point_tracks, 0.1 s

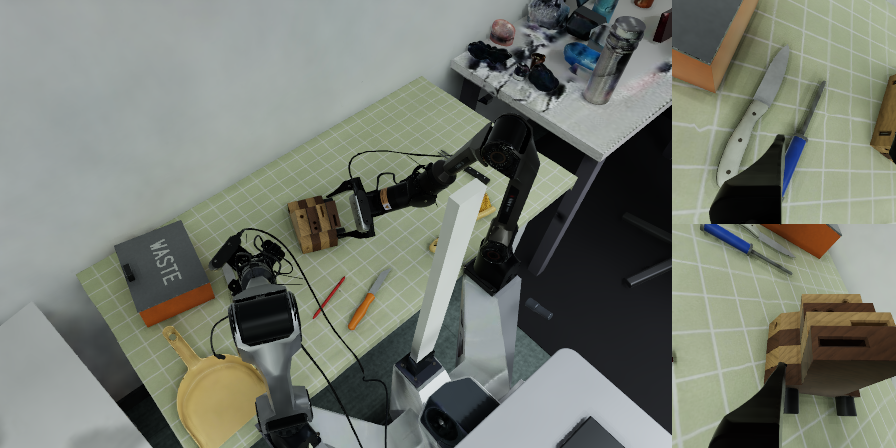R 3 -22 1335, -83 24 50, -26 -97 4, 89. L -181 102 1261, -13 2 99, 63 -77 11, 87. Camera 1147, 0 -61 -79
0: (380.6, 202.0, 1.274)
1: (343.2, 236.8, 1.333)
2: (331.6, 193.1, 1.337)
10: (256.2, 271.8, 1.142)
11: (271.7, 250.6, 1.266)
12: (241.4, 286.8, 1.255)

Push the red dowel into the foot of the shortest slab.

0: (377.8, 201.9, 1.276)
1: (339.7, 236.0, 1.333)
2: (328.7, 192.0, 1.336)
10: (256.1, 273.8, 1.133)
11: (273.7, 250.8, 1.256)
12: (235.4, 279.0, 1.246)
